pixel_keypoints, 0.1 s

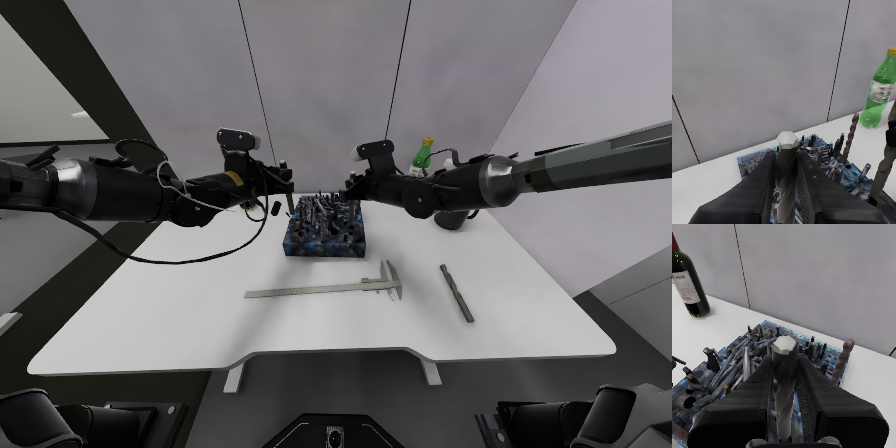R 43 -103 474, -47 -27 84, 86 -34 38, 16. L -121 -117 436, 42 -40 82, 90 29 -32, 16. Camera 456, 0 -73 -68

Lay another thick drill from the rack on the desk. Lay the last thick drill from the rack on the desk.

R564439443525440473532438460 L387433420440423457432420446
